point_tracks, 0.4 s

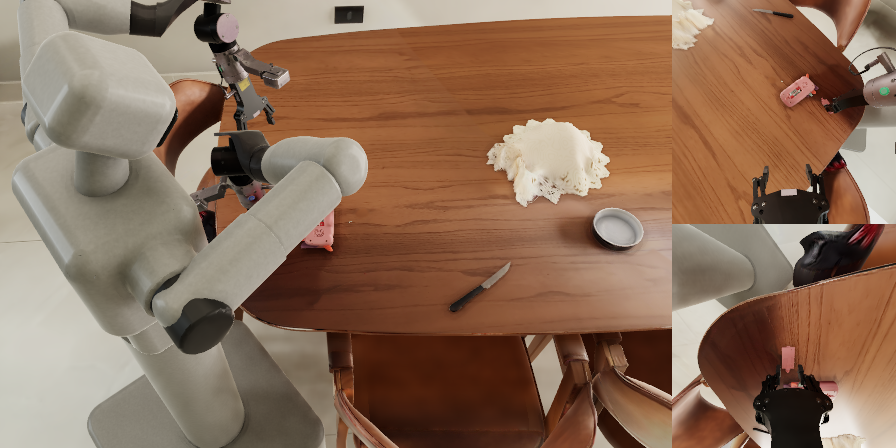R -152 27 1372, 17 59 79, 8 -81 58, 32. L -179 -224 1411, 27 72 63, -60 64 -47, 70. Camera 1162, 0 -59 -81
0: (254.9, 203.3, 1.277)
1: (267.6, 245.2, 1.357)
2: (270.9, 226.5, 1.387)
10: (240.1, 83.4, 1.335)
11: (246.5, 139.2, 1.389)
12: (271.9, 117.4, 1.432)

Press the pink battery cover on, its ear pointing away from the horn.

0: (256.9, 207.6, 1.288)
1: (269.3, 249.1, 1.367)
2: (272.7, 230.1, 1.398)
10: (240.1, 83.5, 1.335)
11: (246.3, 139.4, 1.389)
12: (271.9, 117.4, 1.432)
